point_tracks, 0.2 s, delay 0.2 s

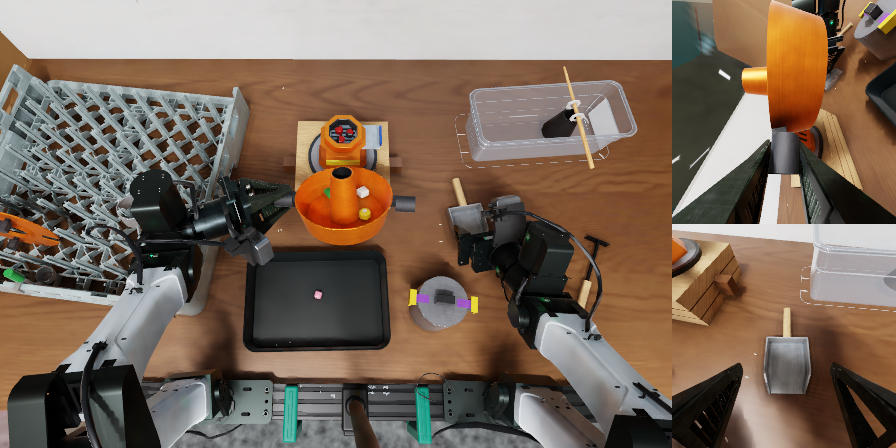R 276 5 760, -15 -52 84, 98 -18 6, 89. L -80 -42 630, 93 -31 22, 7 71 70, 24. Camera 789, 0 -33 -94
0: (513.4, 265.0, 0.659)
1: (453.0, 232.1, 0.757)
2: (507.9, 221.6, 0.763)
10: (210.2, 220.7, 0.604)
11: (287.9, 208.0, 0.645)
12: (283.3, 186.7, 0.614)

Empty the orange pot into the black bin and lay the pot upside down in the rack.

0: (513.5, 265.0, 0.659)
1: (452.9, 232.1, 0.756)
2: (508.1, 221.6, 0.763)
10: (210.6, 268.6, 0.604)
11: (288.3, 252.2, 0.634)
12: (286.2, 242.5, 0.622)
